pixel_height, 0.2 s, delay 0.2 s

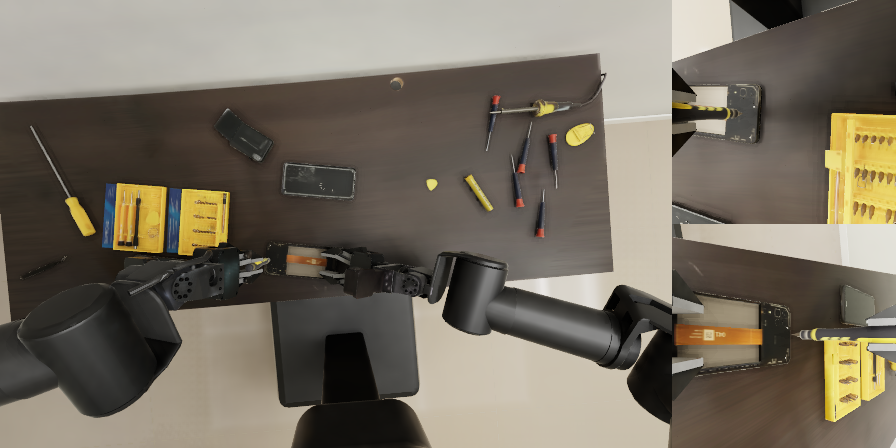R -11 688 -97, -79 61 8, 10 0 100, 34. L -152 592 -86, 35 94 -2, 2 2 100, 16. Camera 714, 1 100 -1, 100 -1 0

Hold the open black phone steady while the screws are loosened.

R330265020499500498501 L252266120500557501484
